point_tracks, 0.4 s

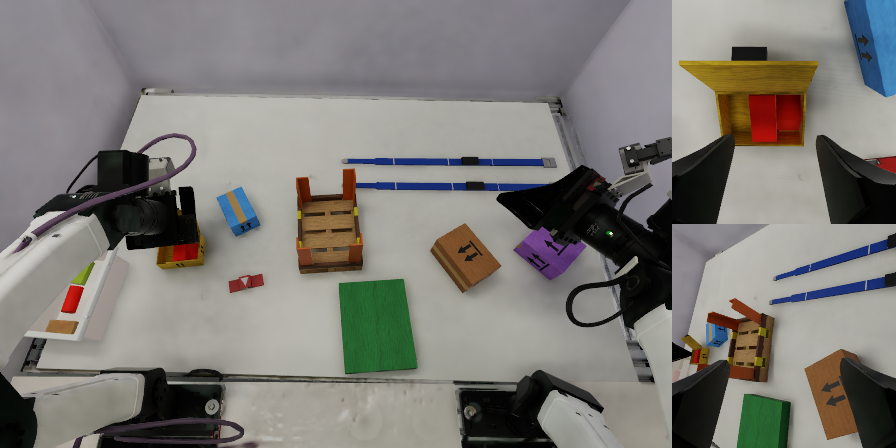R 298 -33 565, -45 -62 65, 74 14 65, 91. L -311 25 688, -5 1 100, 99 -11 5, 66. Camera 706, -1 -45 -89
0: (591.3, 253.4, 0.487)
1: (507.7, 196.4, 0.528)
2: (535.4, 209.1, 0.601)
10: (146.8, 239.1, 0.569)
11: (198.7, 234.5, 0.691)
12: (153.9, 239.3, 0.686)

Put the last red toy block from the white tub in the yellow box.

0: (591.3, 253.4, 0.487)
1: (507.5, 196.5, 0.528)
2: (535.5, 209.2, 0.601)
10: (72.9, 253.4, 0.501)
11: (140.3, 253.2, 0.623)
12: (96.4, 250.4, 0.618)
